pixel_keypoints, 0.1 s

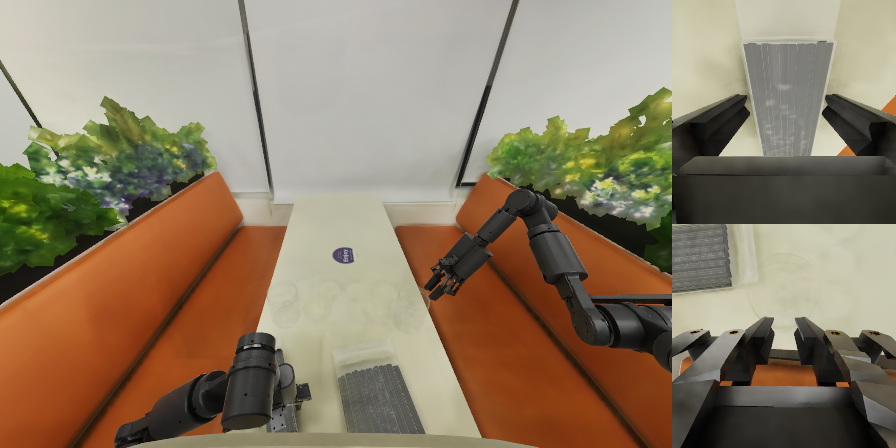R 298 207 708, -43 78 46, -7 -53 84, 23. L -137 460 556, -4 80 60, -93 18 -30, 76. Base. Camera 703, 0 -85 -53

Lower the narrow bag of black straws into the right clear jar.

R622559500600610494592590505 L438759507432790518456776495 B500500500
